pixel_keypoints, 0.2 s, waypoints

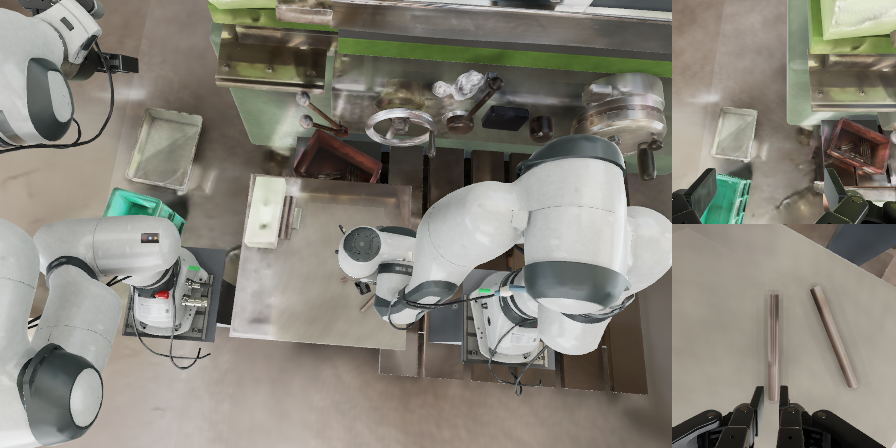R 47 129 1172, 0 26 97, 38 89 -24, 17. L -442 -311 883, 3 -24 97, 100 8 -1, 89. Camera 1242, 1 -26 -97

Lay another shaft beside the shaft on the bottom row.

R526559518520559518527582516 L242254500306268500249261500
